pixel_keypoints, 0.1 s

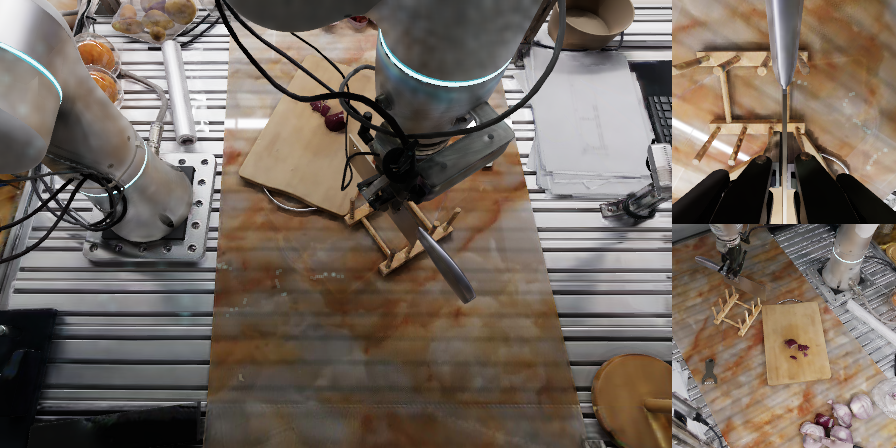R 86 -29 591, 0 37 93, -84 50 -20, 3. Camera 723, -1 -36 -93

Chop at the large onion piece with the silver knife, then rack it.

R572409500564466499553476501
